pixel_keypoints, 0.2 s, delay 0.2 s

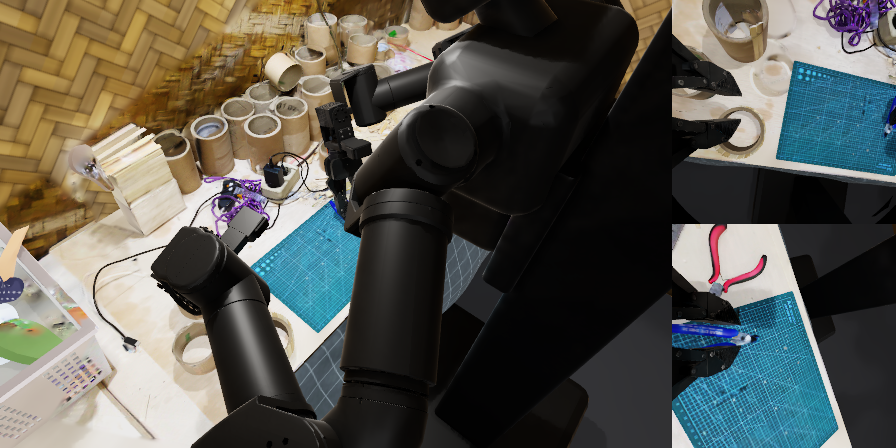R 42 -14 1085, 23 90 36, -90 34 -27, 29. L -168 156 835, 13 43 89, 84 43 -33, 33. Camera 865, 0 -62 -79

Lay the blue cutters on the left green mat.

R506418494522487491513492498 L386597500422638499398615501
